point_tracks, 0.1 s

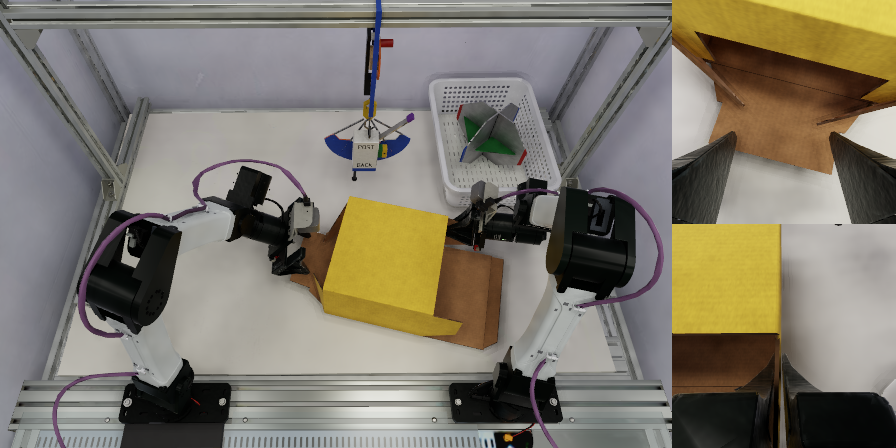R 230 12 1022, -95 -11 28, 25 -82 51, 2. L -62 59 1007, 82 29 50, 2 85 -52, 83. Camera 954, -1 -51 -86
0: (500.5, 236.4, 0.989)
1: (441.6, 234.0, 1.016)
2: (442.9, 225.4, 1.028)
10: (256.4, 235.8, 0.948)
11: (306.8, 273.4, 0.980)
12: (307.5, 230.7, 1.034)

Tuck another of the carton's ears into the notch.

0: (499.6, 237.0, 0.991)
1: (440.9, 234.8, 1.021)
2: (442.1, 227.1, 1.031)
10: (260.2, 229.1, 0.964)
11: (305.6, 272.9, 0.983)
12: (315.2, 230.5, 1.036)
